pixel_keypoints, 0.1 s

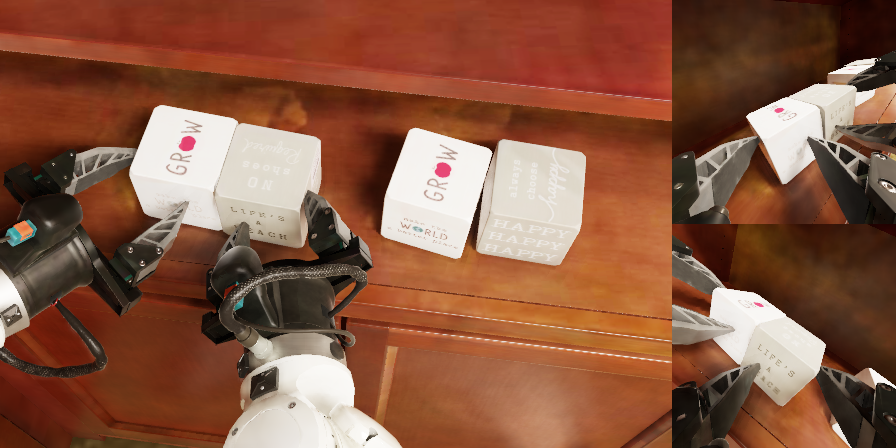R -50 -3 725, -14 -69 71, 85 -45 -27, 69. L -156 -30 729, 65 -50 58, 67 73 -12, 65. Camera 681, 0 -47 -88

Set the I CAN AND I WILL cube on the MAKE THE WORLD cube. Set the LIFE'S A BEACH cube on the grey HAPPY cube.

R448652494393525493475459496 L214557495361503494303401495
